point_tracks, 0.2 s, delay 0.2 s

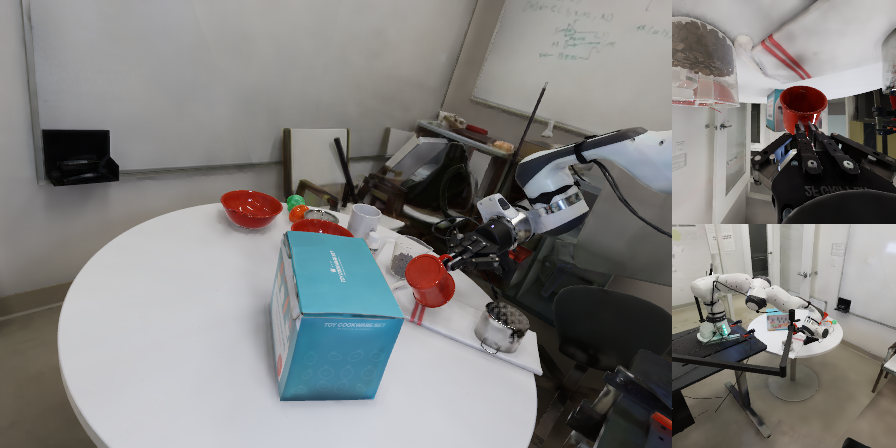R 238 83 852, -83 38 -41, 56 47 -68, 11. Camera 504, 22 -88 -42
0: (487.3, 241.1, 0.902)
1: (443.5, 259.6, 0.863)
2: (454.5, 267.5, 0.841)

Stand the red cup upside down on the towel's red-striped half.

0: (486.8, 250.9, 0.924)
1: (445.5, 275.7, 0.891)
2: (452.5, 280.9, 0.877)
